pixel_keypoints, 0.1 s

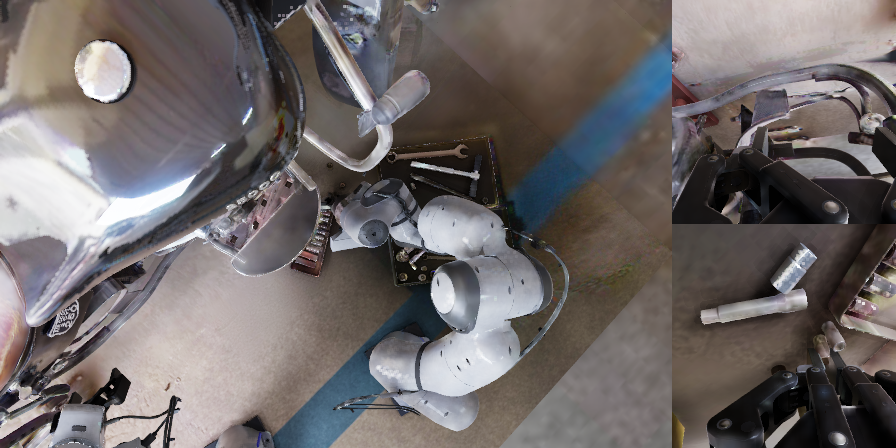R -7 -79 1416, -28 -29 91, -96 15 -24, 12. L -488 326 998, -25 -32 91, -86 51 -6, 89. Camera 1399, 1 -10 -100

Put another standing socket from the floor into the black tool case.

R510475487501458487494460489 L251798500239759500288715500
